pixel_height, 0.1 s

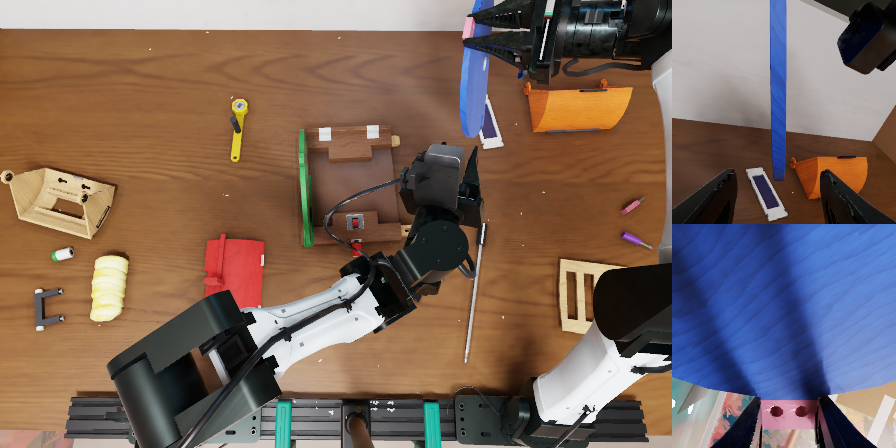R 163 424 383, -89 34 31, -18 37 -91, 24. L 166 543 284, 36 1 93, 87 -35 -34, 40. Camera 786, 0 95 32, 100 0 0

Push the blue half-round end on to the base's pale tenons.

R476030362500500500488 L462151242500498500501
